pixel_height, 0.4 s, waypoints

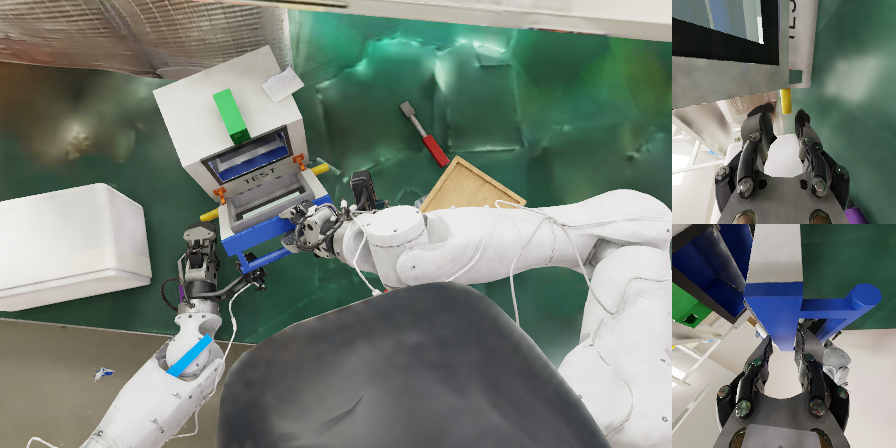R -80 826 176, -67 68 31, 29 62 -73, 31. L -254 966 190, -3 24 97, 12 96 -24, 27. Camera 1038, 0 98 21, 100 0 0

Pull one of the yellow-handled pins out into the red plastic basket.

R289223212500500500469 L205220066501504500501
